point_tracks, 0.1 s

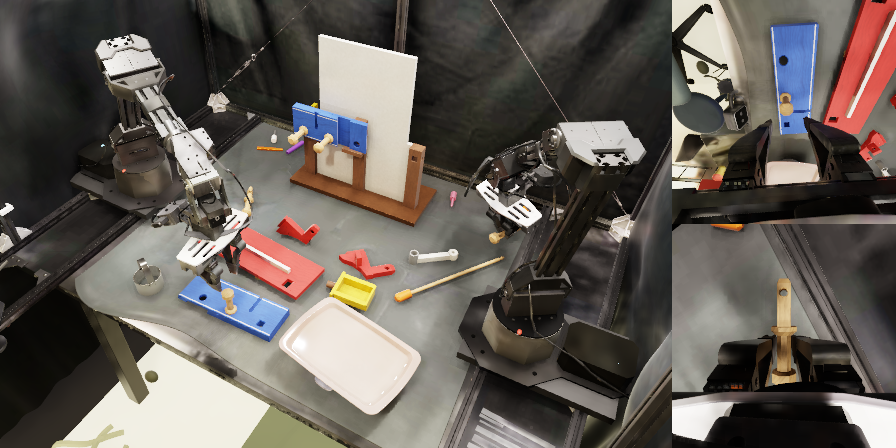R 377 19 1177, 24 61 76, 51 58 -63, 12. L -206 101 985, -1 74 67, 46 -59 66, 41. Camera 855, 0 -74 -68
0: (505.5, 197.9, 1.086)
1: (500.1, 228.4, 1.188)
2: (510.6, 237.0, 1.167)
10: (215.8, 230.9, 0.904)
11: (234.9, 267.5, 1.005)
12: (215.2, 289.3, 0.964)

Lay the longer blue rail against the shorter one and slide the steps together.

0: (505.3, 196.8, 1.086)
1: (501.8, 228.8, 1.184)
2: (508.3, 234.1, 1.171)
10: (215.8, 230.9, 0.904)
11: (235.0, 267.4, 1.005)
12: (215.0, 289.4, 0.964)
